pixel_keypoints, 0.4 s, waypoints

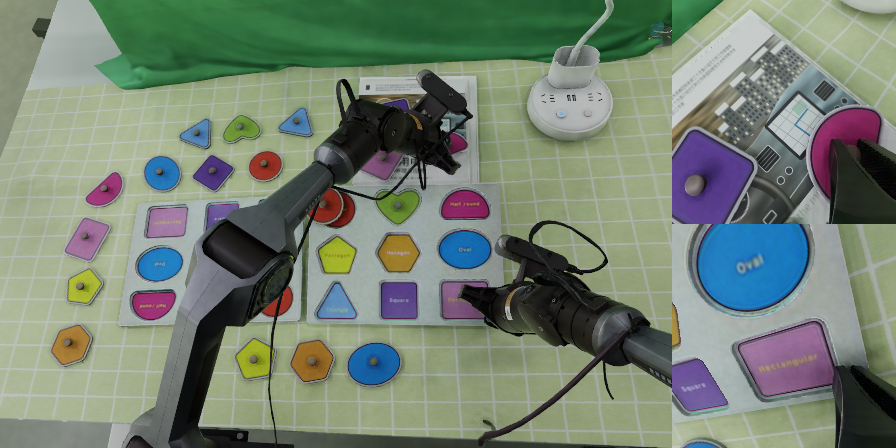R 236 129 811, -3 18 98, 93 37 -4, 5. L 171 -132 901, 55 -1 83, 61 69 -39, 12. Camera 837, -12 -41 -90

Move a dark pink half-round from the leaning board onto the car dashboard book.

R689630504653630503666638503 L572364497610383499598368496
